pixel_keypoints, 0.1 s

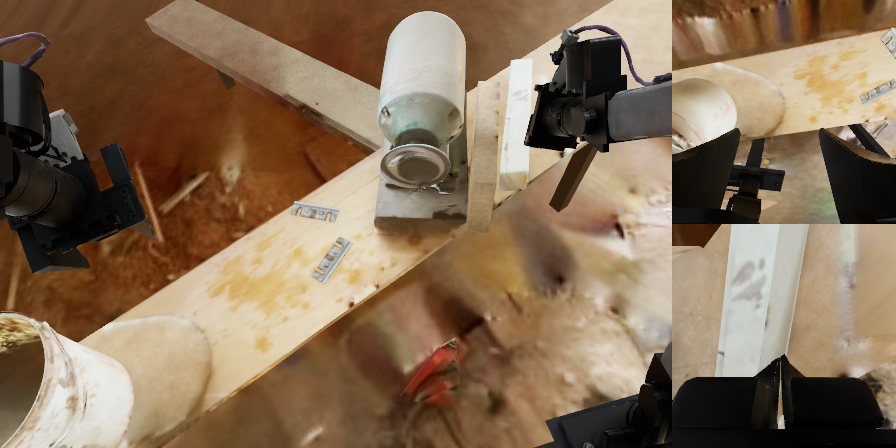R 337 -152 787, -4 -23 97, 99 14 8, 0. L -274 24 552, 0 18 98, 90 -42 8, 85. Camera 670, -15 -50 -85

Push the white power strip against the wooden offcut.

R707368505668361503679364503 L221503500321501500238556499
